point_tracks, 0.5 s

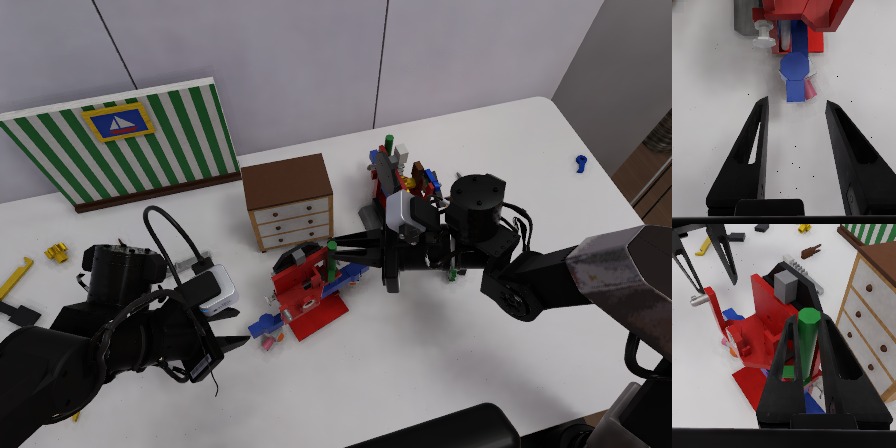R 0 32 576, -98 2 18, 8 -86 51, 12. L -132 137 581, 55 11 83, 53 72 -44, 34. Camera 663, 0 -52 -85
0: (428.9, 247.2, 0.554)
1: (335.2, 259.1, 0.568)
2: (337.1, 237.8, 0.584)
10: (157.1, 336.4, 0.481)
11: (246.0, 343.9, 0.569)
12: (228.5, 310.1, 0.593)

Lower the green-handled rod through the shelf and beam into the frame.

0: (427.2, 250.6, 0.563)
1: (335.3, 258.0, 0.580)
2: (336.5, 244.8, 0.590)
10: (157.2, 336.4, 0.481)
11: (246.1, 344.1, 0.569)
12: (228.3, 309.9, 0.593)
